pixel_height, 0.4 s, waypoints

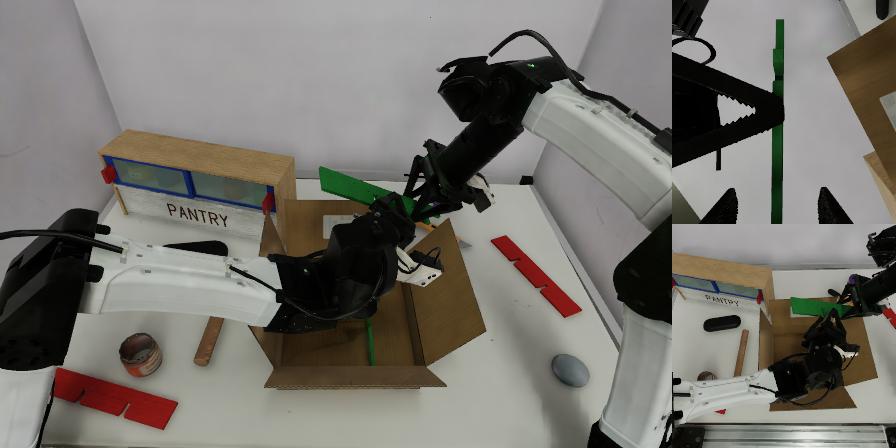R 132 417 509, -50 86 8, -12 -16 98, 43. L 82 403 479, 29 7 96, -50 86 8, 50. Camera 678, 1 67 74, 100 -2 0

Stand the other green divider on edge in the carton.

R414205261500500500490 L387207276500500500499
